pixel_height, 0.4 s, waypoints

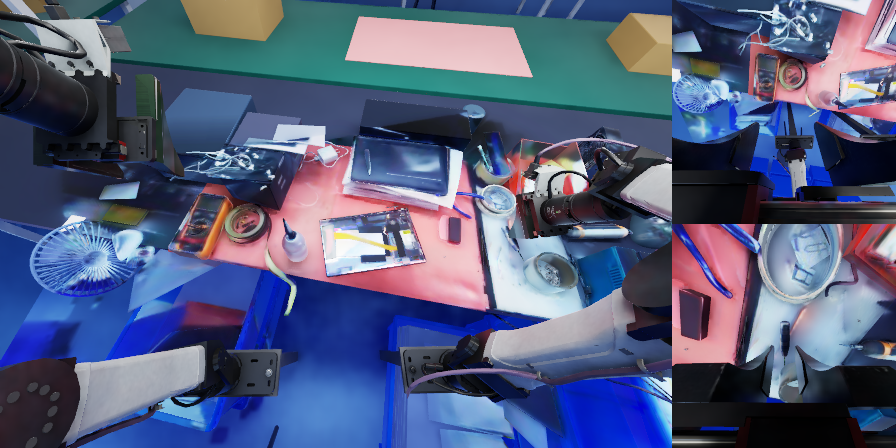R 450 500 248, -5 92 39, 99 -1 15, 32. L -275 242 225, 0 89 46, 100 -1 2, 87. Camera 542, -1 88 48, 100 1 0

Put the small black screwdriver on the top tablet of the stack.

R514236016499499501501 L145167300
